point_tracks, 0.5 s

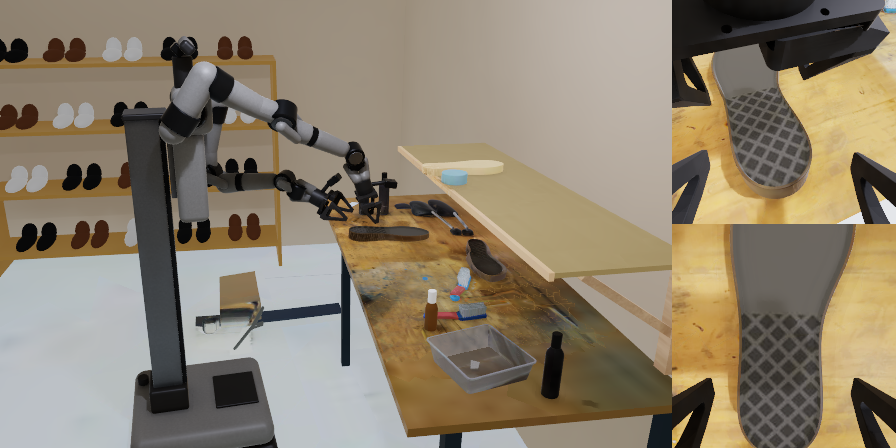R 126 -28 2209, 30 88 37, 14 34 -93, 88. L 38 -35 2207, 88 47 -6, -24 34 -91, 89. Base. Camera 812, 0 -94 -34
0: (363.0, 184.0, 2.165)
1: (370.1, 210.6, 2.260)
2: (376.3, 221.2, 2.159)
10: (316.3, 197.0, 2.214)
11: (343.5, 218.9, 2.157)
12: (350.7, 208.6, 2.256)
base: (0.000, 0.000, 0.000)

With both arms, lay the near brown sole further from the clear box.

done
